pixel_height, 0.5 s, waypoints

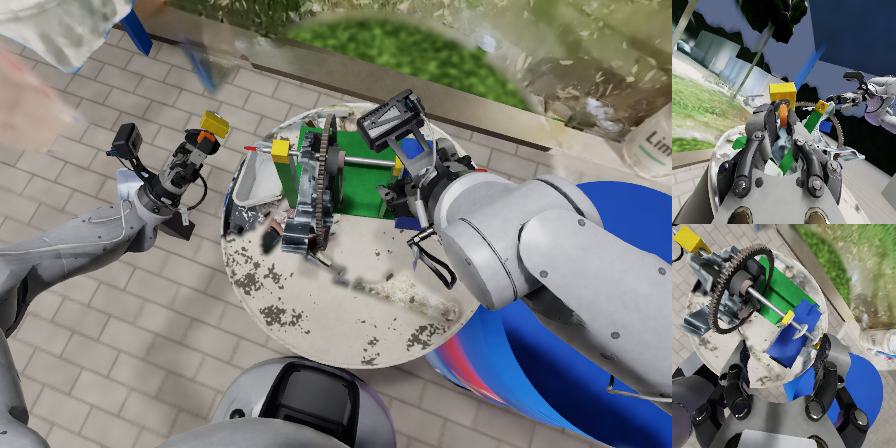R 104 492 218, -18 79 59, 85 -18 49, 91. L -232 615 336, 69 -55 47, 16 -52 -84, 8. Camera 805, 0 96 28, 100 0 0

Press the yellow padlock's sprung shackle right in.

R361170313517472481501 L200148211552505526492
